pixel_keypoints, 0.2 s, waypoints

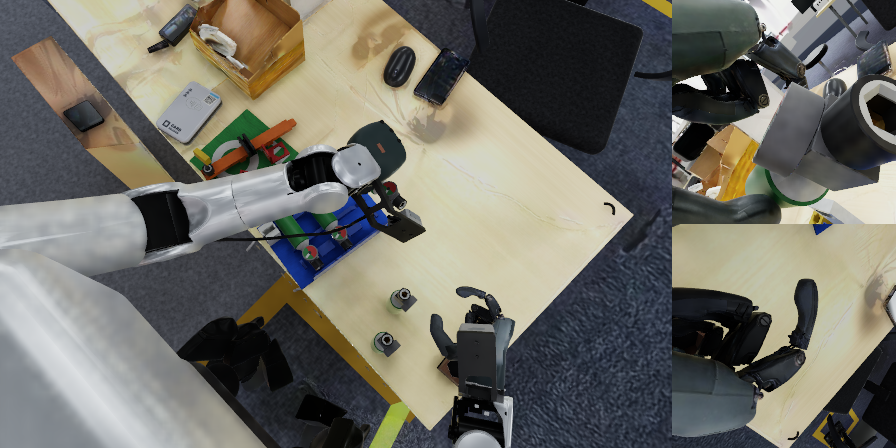R 173 123 701, -63 -58 51, 70 -71 6, 34, tips 23 105 128, 3 148 141, -23 94 76, -48 99 82, -69 120 74. L 65 -77 813, -18 13 97, -76 60 -22, 33, tips 20 -63 79, 9 -140 139, -18 -102 65, -33 -120 76, -54 -128 64. Camera 901, 0 -30 -95

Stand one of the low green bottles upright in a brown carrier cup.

R659758531584693530611649532t500499500i500499500 L550438573519447562527439554t500500500i500500500
